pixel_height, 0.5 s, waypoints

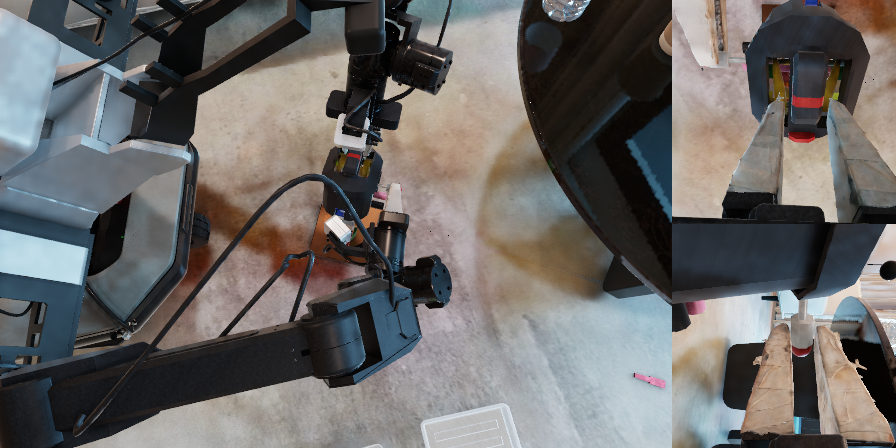R 101 724 313, 14 9 99, 2 -100 8, 12. L 34 657 367, -8 94 -32, -97 0 23, 29. Camera 987, 0 94 33, 100 0 0

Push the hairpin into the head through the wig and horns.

R392192263500499500488 L357146331500500500499
